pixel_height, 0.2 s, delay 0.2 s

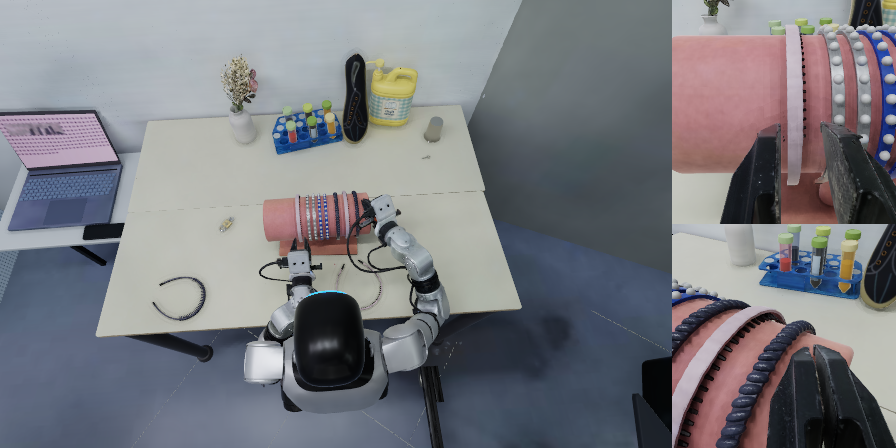R 63 851 498, -50 23 84, 86 -1 51, 0. L -108 879 396, -9 9 99, 100 1 9, 20. Camera 1057, -1 89 45, 100 2 0

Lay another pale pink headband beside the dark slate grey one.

R365206191495501498500 L300237175482499498499
